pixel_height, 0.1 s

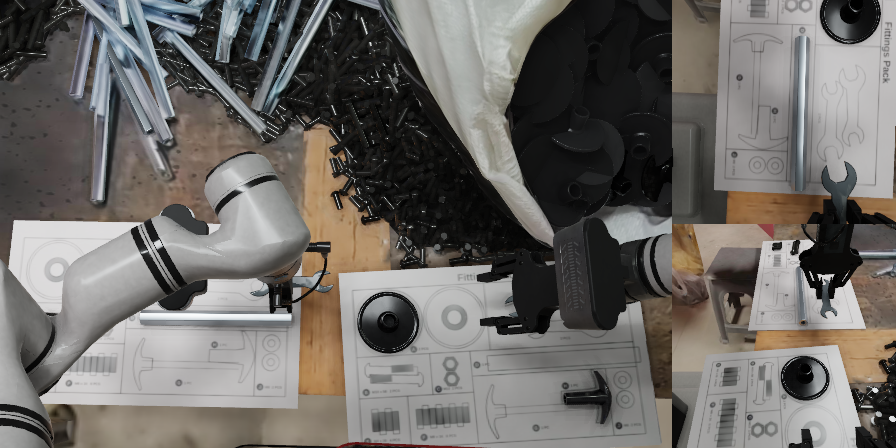R 177 930 139, -60 80 -3, -3 1 100, 43. L -60 951 163, 1 100 -1, -2 1 100, 14. Camera 1034, 0 97 24, 100 0 0

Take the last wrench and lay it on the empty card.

R464296106501500501501 L308288086500500500486
